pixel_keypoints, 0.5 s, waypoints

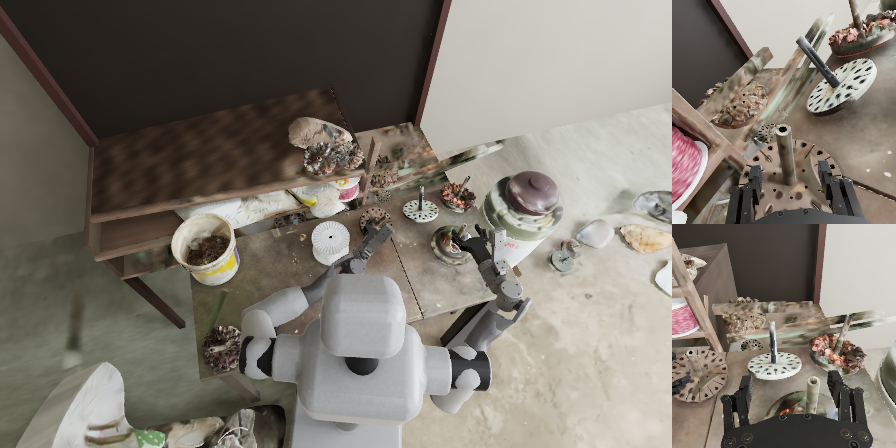R 416 21 1255, -23 -71 66, 97 -20 13, 72. L 161 5 1425, 45 -58 68, 76 65 6, 55. Camera 1324, 1 -52 -85

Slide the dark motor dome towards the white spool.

R648563535617522522643512524 L510539472537526469522498469
